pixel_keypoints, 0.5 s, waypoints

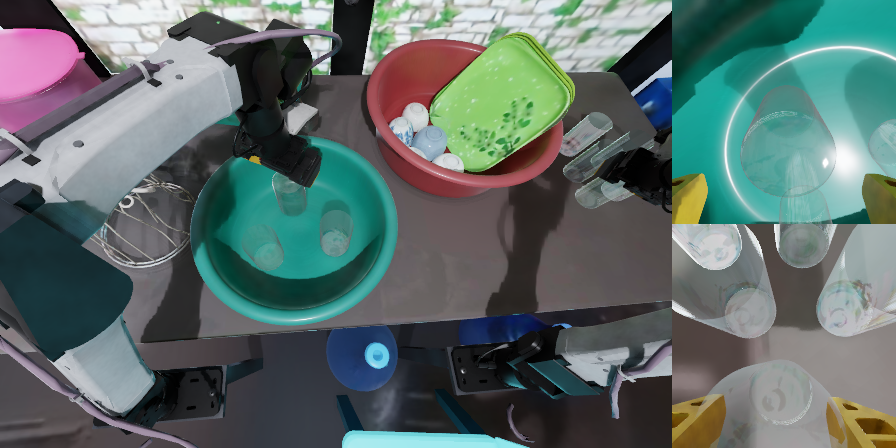R 602 -93 579, 25 -7 96, 83 53 -18, 51. L -96 -103 507, 3 28 96, 89 43 -16, 78. Camera 570, 4 -40 -92

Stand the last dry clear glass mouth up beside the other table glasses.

R831429513765426508794447511 L434372541471442533430413530
